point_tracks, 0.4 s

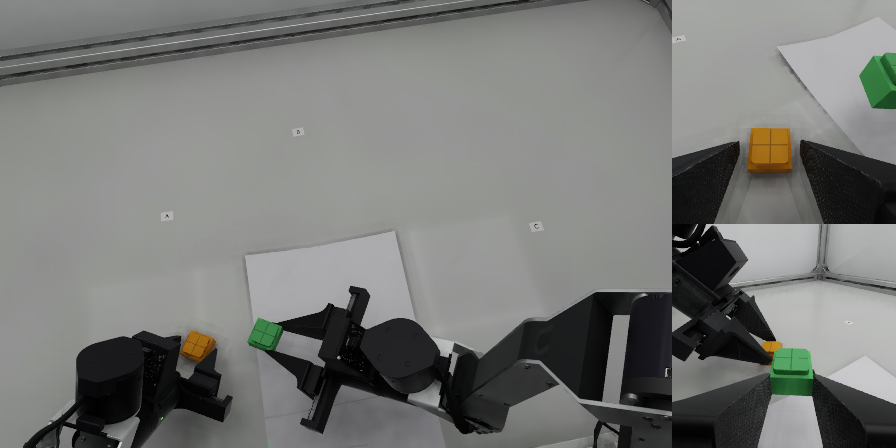R -69 140 667, -88 -13 45, 34 -84 42, 32. L -178 158 700, 23 -29 93, 95 29 -14, 51. Camera 722, 0 -44 -90
0: (369.6, 364.8, 0.612)
1: (270.2, 361.0, 0.656)
2: (286.5, 320.8, 0.678)
10: (141.1, 406.3, 0.589)
11: (219.9, 358.5, 0.695)
12: (168.7, 340.3, 0.705)

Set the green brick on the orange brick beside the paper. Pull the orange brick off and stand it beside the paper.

0: (329.9, 366.9, 0.618)
1: (239.6, 351.0, 0.669)
2: (246.2, 335.5, 0.677)
10: (115.6, 423.5, 0.541)
11: (205.7, 363.9, 0.644)
12: (149.8, 344.1, 0.655)
